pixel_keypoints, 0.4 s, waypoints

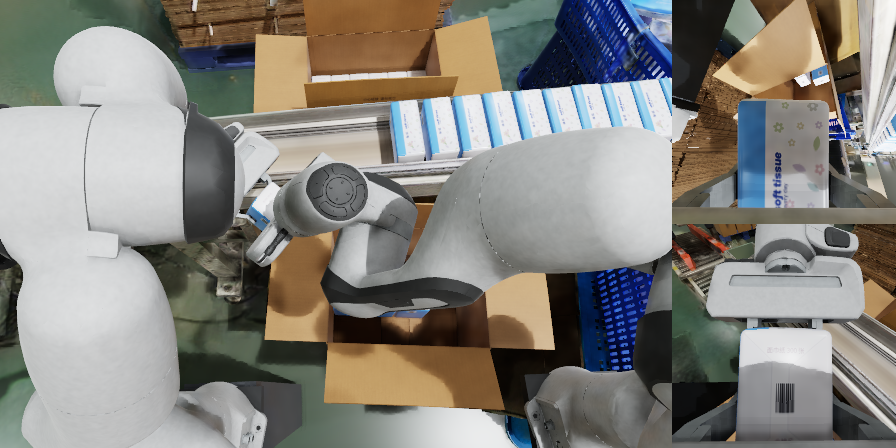R -88 -14 779, -32 8 94, 58 -77 27, 47. L -137 -35 829, 76 64 13, 59 -76 26, 48. Camera 906, -3 -35 -94

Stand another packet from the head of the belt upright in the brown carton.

R467475499439508500461467498 L375409500442443505409501496
